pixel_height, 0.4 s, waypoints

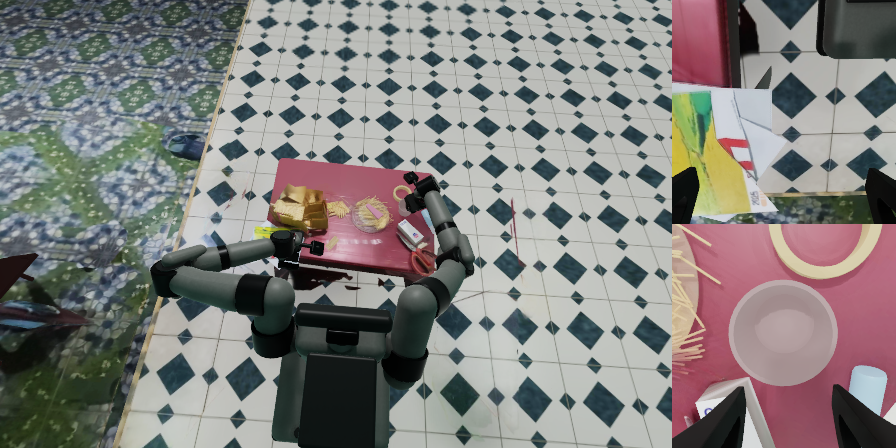R 320 1176 700, -12 97 22, 90 2 43, 45. L -131 1130 466, -1 100 0, -9 0 -100, 89. Camera 1259, 1 88 47, 100 -2 0

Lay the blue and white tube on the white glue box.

R434214067496515496501 L293257129
